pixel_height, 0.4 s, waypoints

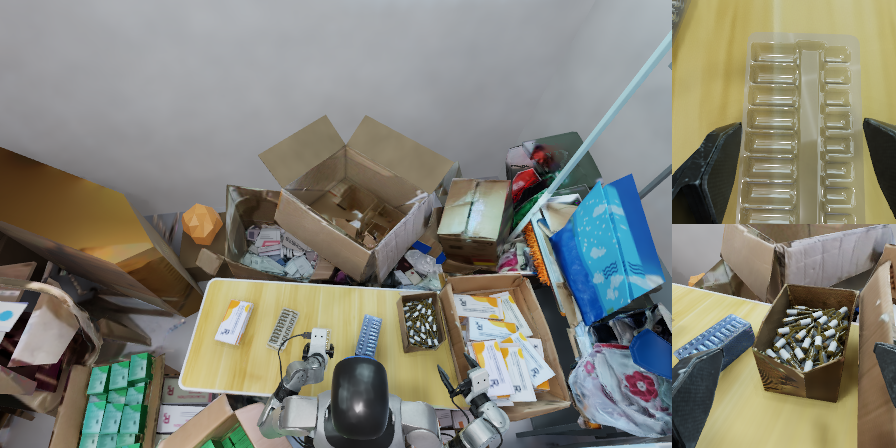R 330 1028 235, -36 26 90, 93 6 36, 82. L -57 1197 327, 5 77 63, 100 1 -9, 65. Camera 1249, 0 82 57, 100 0 0

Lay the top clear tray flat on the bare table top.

R453362221 L328351044500499499494
